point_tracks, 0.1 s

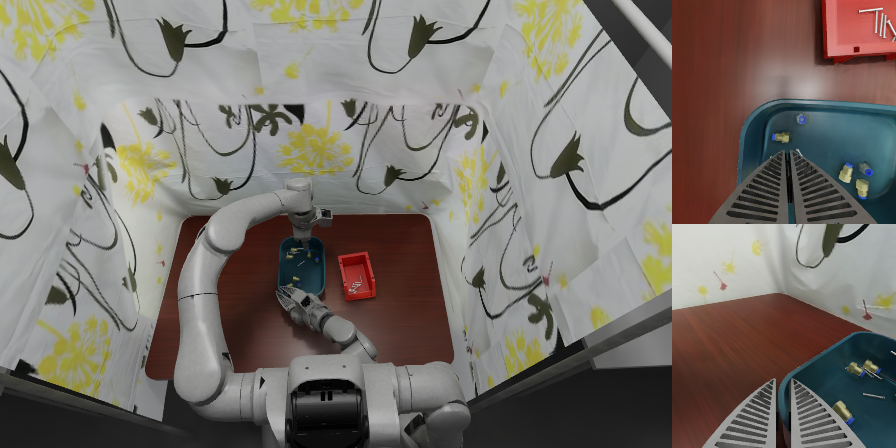R -187 233 1314, -66 -25 71, 64 -68 35, 12. L -109 83 1389, -1 55 84, 12 83 -54, 2. Camera 1289, 1 -55 -83
0: (302.3, 306.2, 1.229)
1: (278.2, 295.5, 1.308)
2: (284.8, 288.5, 1.320)
10: (304.0, 229.2, 1.289)
11: (306.2, 249.5, 1.383)
12: (305.7, 244.3, 1.395)

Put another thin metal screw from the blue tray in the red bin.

0: (302.3, 306.2, 1.229)
1: (278.6, 295.1, 1.309)
2: (284.3, 288.9, 1.319)
10: (306.1, 228.9, 1.281)
11: (308.2, 249.1, 1.376)
12: (307.7, 244.2, 1.387)
